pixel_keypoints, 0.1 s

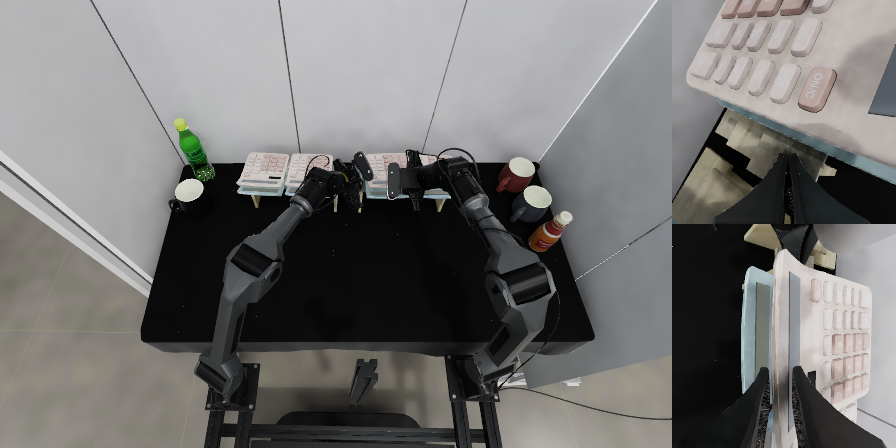R 167 -104 961, -33 2 94, -4 -100 0, 13. L 63 -113 1049, 43 -7 90, 43 89 -14, 0. Camera 985, -1 -50 -87

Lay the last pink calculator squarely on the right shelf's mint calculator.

R589431505563445504563434504 L505441506522450506519440507
